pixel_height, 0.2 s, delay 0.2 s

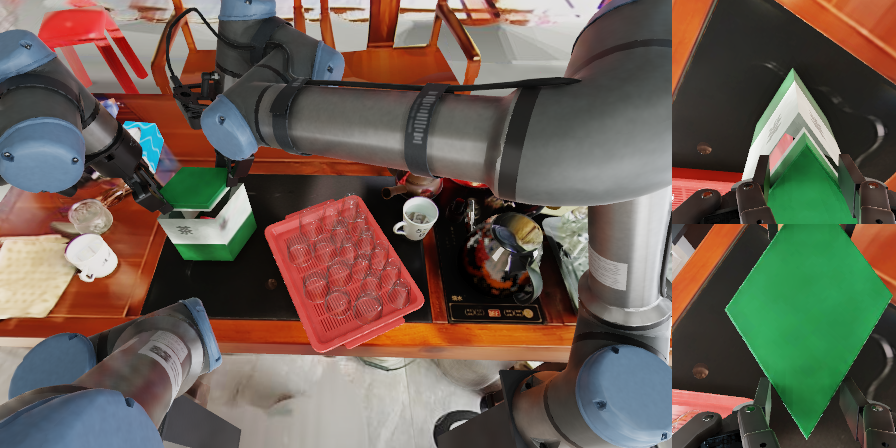R -216 548 501, -30 93 -19, -53 0 85, 48. L -325 548 440, 15 98 10, -52 -1 85, 48. Camera 753, -1 82 57, 100 1 0

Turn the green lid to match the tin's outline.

R227181185500499501499 L167206184500499499499
